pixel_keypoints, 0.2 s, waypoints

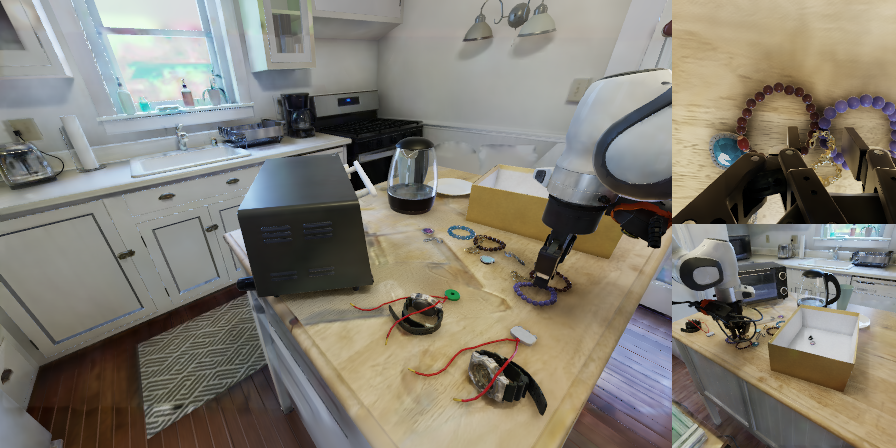R 406 103 521, 4 88 47, -76 33 -56, 36. Camera 382, -6 -88 -47

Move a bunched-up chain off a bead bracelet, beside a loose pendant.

R726497504710571498700588506
